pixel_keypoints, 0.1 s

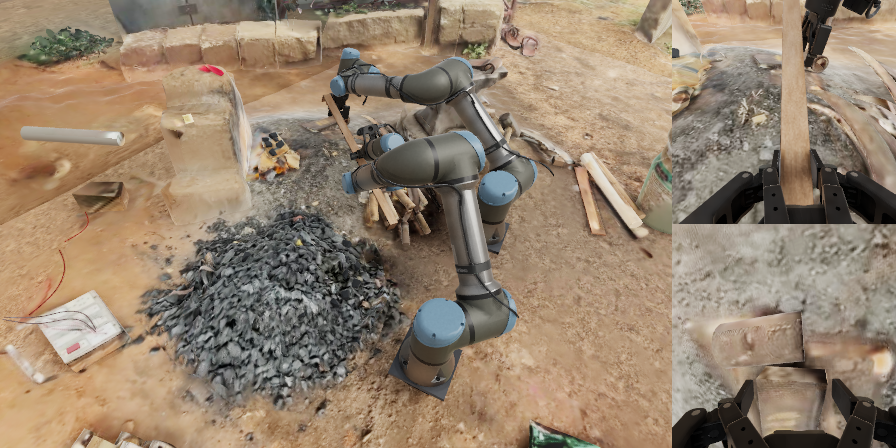R -5 -475 1942, -20 76 62, 52 62 -59, 87. L 89 -280 1699, -33 -6 94, 90 -30 30, 36. Camera 1289, 0 -70 -71

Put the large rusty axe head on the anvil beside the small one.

R504311501493339503506357499 L534392500524396497520397503
